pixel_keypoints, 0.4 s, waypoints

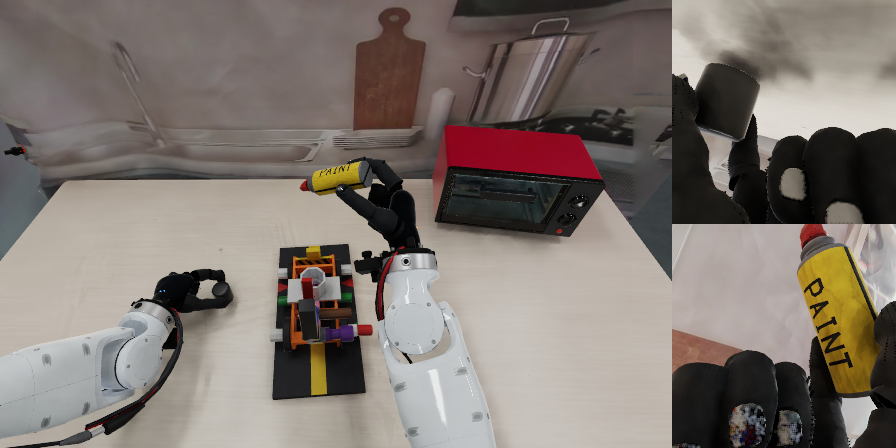R 18 -69 556, -82 -52 -24, -29 73 -62, 35, tips -11 -129 195, -3 -180 191, -4 -127 90, 6 -125 86, 10 -127 69. L -250 150 781, 72 29 62, -33 -65 69, 33, tips -28 135 191, -24 176 184, -11 134 94, -1 132 79, 10 126 67. Camera 699, -2 -68 -73

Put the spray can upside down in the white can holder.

R571494500513426481510440520t500500500i500500500m500500500l500500500 L331591509387601493387611523t499500500i500500500m500500500
